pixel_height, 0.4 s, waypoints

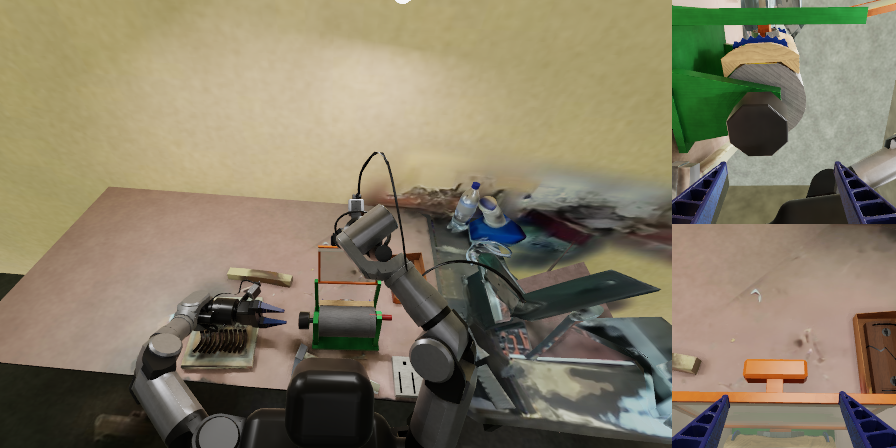R 73 695 611, -2 74 67, 100 0 3, 75. L -151 951 499, 100 0 -3, 0 -100 0, 76. Camera 1077, 2 71 70, 100 -3 0

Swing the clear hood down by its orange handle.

R350242337501505500501 L283316126500500500500
